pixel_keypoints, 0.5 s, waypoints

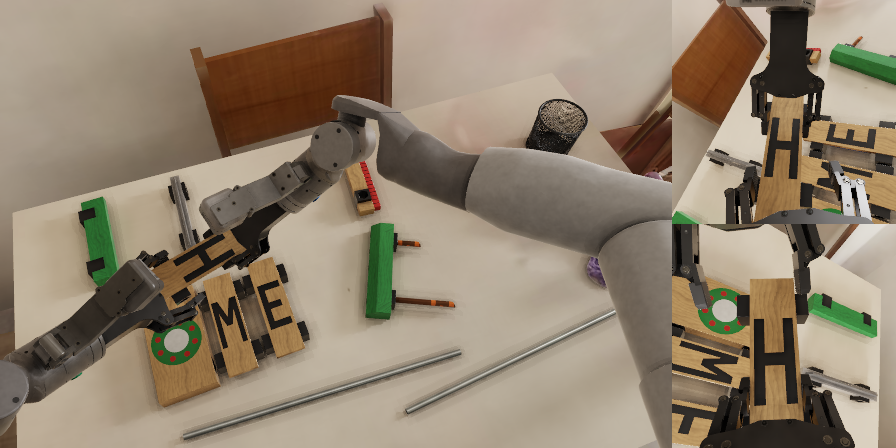R -169 35 764, -71 52 48, -55 -83 9, 46. L -211 74 694, 48 -38 79, 67 74 -5, 69. Camera 811, 0 -53 -85

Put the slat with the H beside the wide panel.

R434469491386547492378531486 L261646498361619495318537495
